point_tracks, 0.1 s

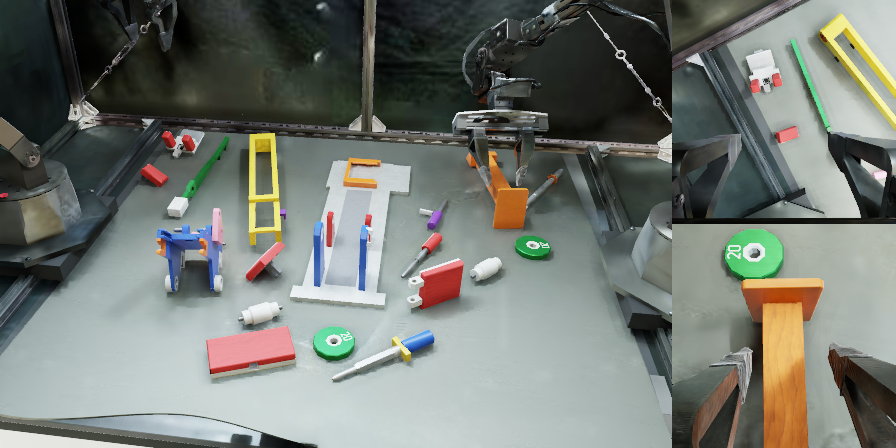R 271 -71 1045, 1 96 -29, -100 0 -3, 42. L -302 -300 1048, 14 68 72, 83 32 -46, 67. Camera 587, 0 -83 -56
0: (497.2, 112.6, 1.080)
1: (522.3, 180.0, 1.046)
2: (484.4, 180.0, 1.044)
10: (122.1, -32.6, 0.962)
11: (168.6, 44.2, 1.028)
12: (131.5, 34.1, 1.068)

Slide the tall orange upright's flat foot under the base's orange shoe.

0: (497.3, 118.3, 1.086)
1: (522.4, 185.2, 1.052)
2: (485.0, 185.4, 1.050)
10: (122.1, -32.6, 0.962)
11: (168.5, 44.3, 1.028)
12: (131.4, 34.3, 1.068)
